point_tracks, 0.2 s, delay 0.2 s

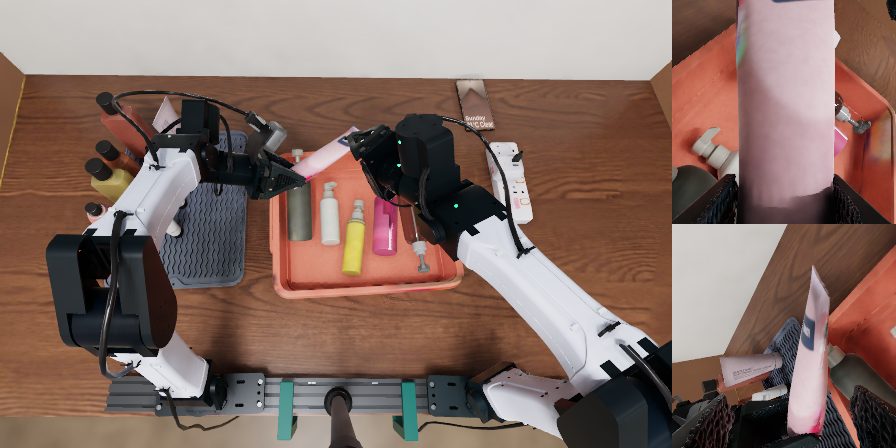R 42 -127 630, -48 -47 74, 44 60 67, 58. L -80 -91 697, 88 5 48, 38 55 -74, 42. Camera 802, 2 -36 -93
0: (404.1, 176.3, 0.542)
1: (351.5, 132.7, 0.604)
2: (369.3, 165.9, 0.656)
10: (229.6, 168.5, 0.639)
11: (298.7, 183.7, 0.674)
12: (289.0, 168.8, 0.720)

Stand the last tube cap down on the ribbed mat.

0: (404.1, 176.3, 0.542)
1: (351.5, 132.8, 0.604)
2: (369.1, 165.5, 0.656)
10: (226.9, 166.4, 0.621)
11: (295.6, 175.0, 0.666)
12: (292.8, 169.8, 0.681)
